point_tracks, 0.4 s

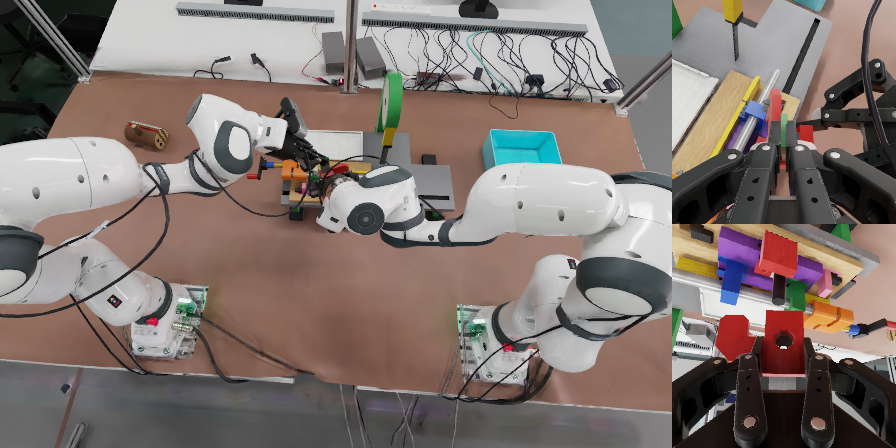R -23 -131 954, -24 -35 90, -94 33 -12, 37. L -38 -173 918, 72 18 68, 32 77 -54, 6. Camera 1113, 1 -41 -91
0: (338.0, 189.0, 0.845)
1: (337.2, 174.9, 0.957)
2: (318.3, 181.2, 0.951)
10: (286.2, 146.0, 0.837)
11: (323.4, 163.8, 0.911)
12: (320.6, 157.6, 0.925)

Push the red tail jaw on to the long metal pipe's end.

0: (337.6, 188.9, 0.843)
1: (330.4, 176.8, 0.953)
2: (323.8, 179.0, 0.951)
10: (285.8, 149.0, 0.840)
11: (322.4, 165.5, 0.917)
12: (320.1, 160.4, 0.928)
